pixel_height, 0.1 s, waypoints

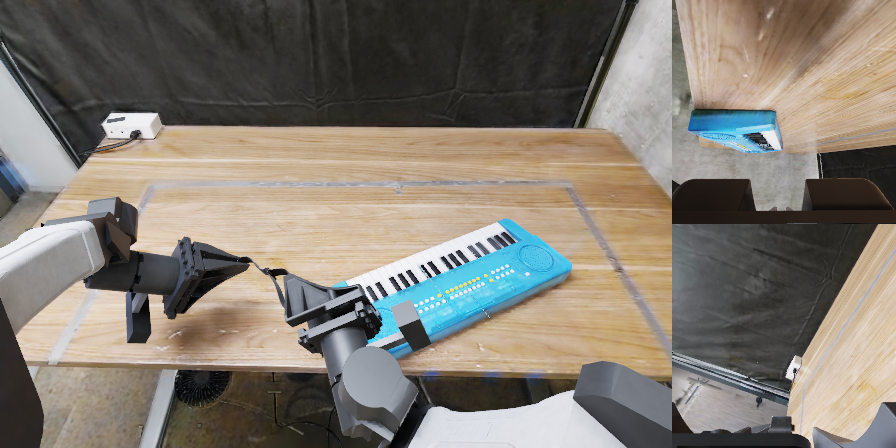R -57 452 306, -25 -7 97, 33 93 15, 53. L -153 474 371, 73 61 29, -39 3 92, 6. Camera 621, -1 72 69, 100 1 0

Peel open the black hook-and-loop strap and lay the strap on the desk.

R296292165499498500501 L236259147503496501494
